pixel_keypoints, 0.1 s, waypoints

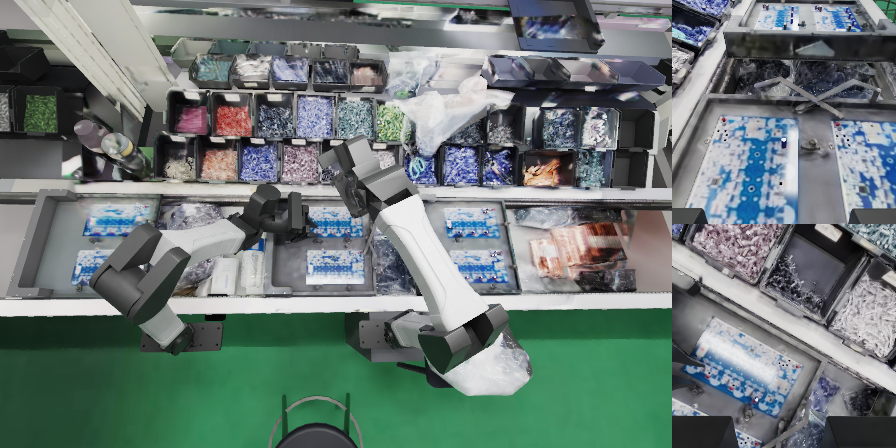R 58 -40 704, -12 -12 99, 87 -50 4, 14. L -64 21 855, 87 10 48, 6 95 -31, 25. Camera 956, 6 -31 -95

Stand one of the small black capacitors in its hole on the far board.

R537459513516469509529453512 L438504500478524498478498501
